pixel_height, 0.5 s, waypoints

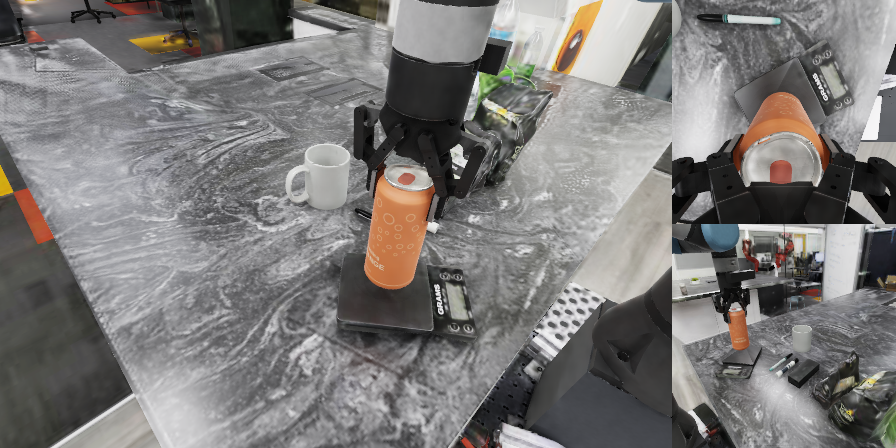R 89 240 329, 0 100 0, 83 0 -56, 62. Camera 427, 3 65 76, 100 -5 0

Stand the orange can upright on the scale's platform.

R400217158500500500460
